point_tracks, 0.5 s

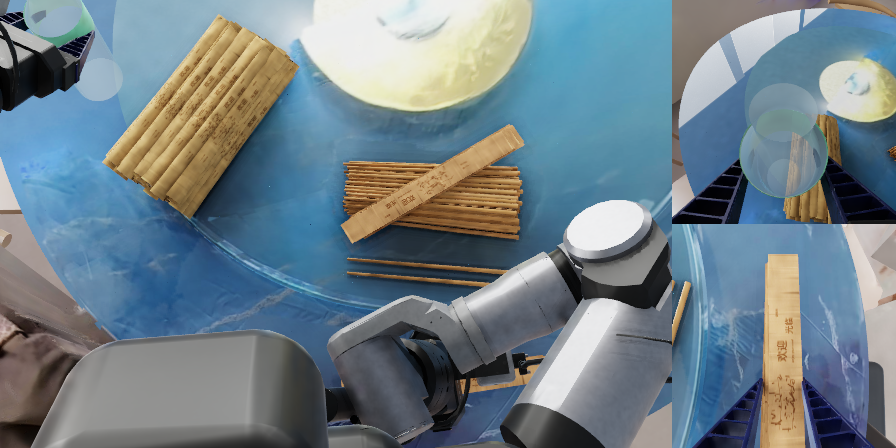R 158 206 1028, 47 15 87, 15 96 -24, 38. L -303 -222 865, 35 -59 73, 90 41 -11, 61. Camera 1084, 0 -24 -97
0: (421.2, 382.6, 0.923)
1: (451.3, 357.8, 1.035)
2: (459.6, 402.3, 1.020)
10: (-8.8, 72.6, 0.777)
11: (95.9, 38.8, 0.860)
12: (32.8, 10.8, 0.869)

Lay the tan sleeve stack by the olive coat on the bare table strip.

0: (430.4, 391.4, 0.926)
1: (464.0, 373.3, 1.033)
2: (467.9, 408.2, 1.022)
10: (-8.8, 72.6, 0.777)
11: (89.5, 35.9, 0.861)
12: (38.8, 13.4, 0.868)
